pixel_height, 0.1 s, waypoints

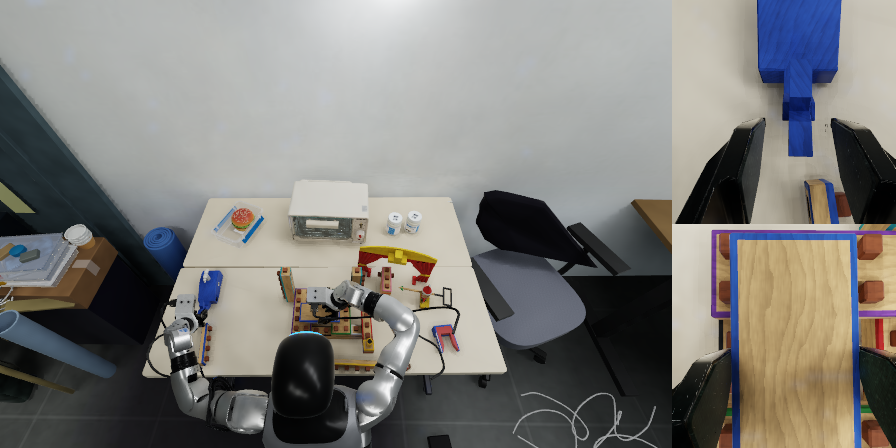R -45 943 403, -53 85 -1, 0 1 100, 63. L -442 971 415, -3 71 70, 100 0 4, 37. Camera 1030, 0 78 63, 100 -1 0

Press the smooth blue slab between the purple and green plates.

R321311079502501498487 L200312059500500500499
